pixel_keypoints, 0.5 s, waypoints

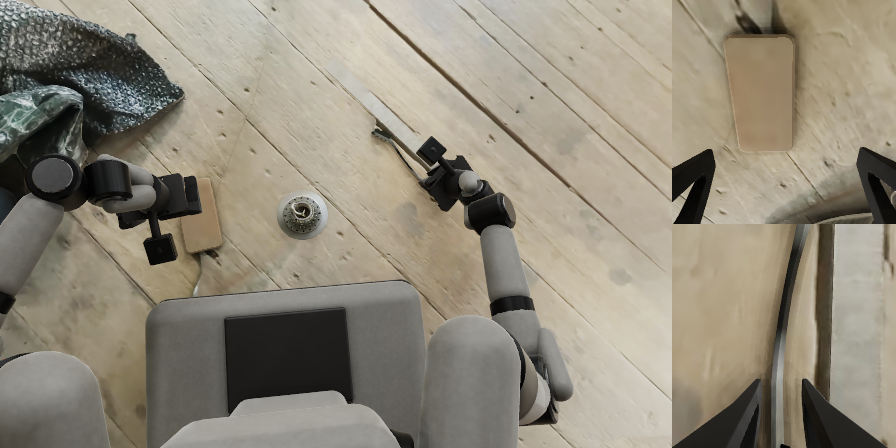R 199 -95 1002, -42 -16 89, 67 -72 18, 25. L -303 -24 836, -6 21 98, -97 21 -10, 89. Camera 971, 6 -19 -98

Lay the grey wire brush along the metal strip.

R644432405594439414610412416 L311454500303490499366470500
